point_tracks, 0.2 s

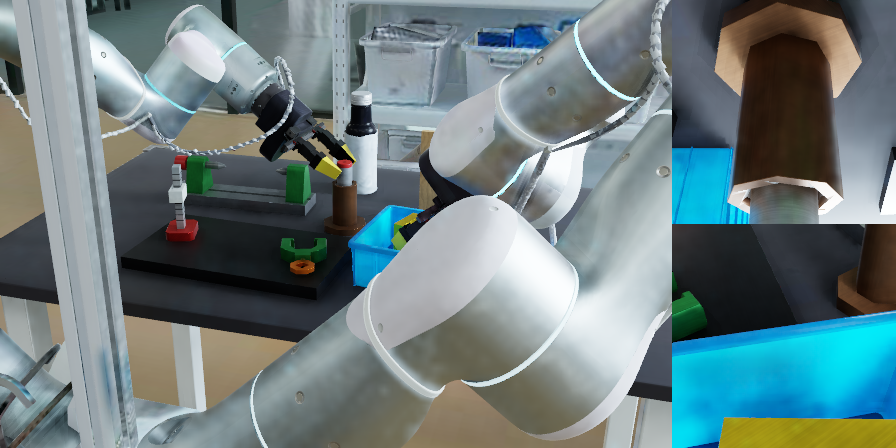R 121 17 1256, -56 49 67, 61 -30 73, 68. L 8 -100 1393, 74 67 -9, 43 -36 83, 53. Camera 560, -1 -92 -39
0: (465.8, 194.5, 1.176)
1: (398.5, 244.0, 1.223)
2: (429.4, 226.2, 1.288)
10: (289.3, 119.7, 1.404)
11: (349.5, 159.3, 1.423)
12: (331.5, 172.1, 1.363)

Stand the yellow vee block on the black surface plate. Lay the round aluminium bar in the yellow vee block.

0: (464.7, 194.1, 1.182)
1: (398.0, 243.0, 1.231)
2: (428.9, 225.1, 1.295)
10: (292.2, 121.7, 1.402)
11: (352.5, 161.4, 1.420)
12: (334.7, 174.1, 1.361)
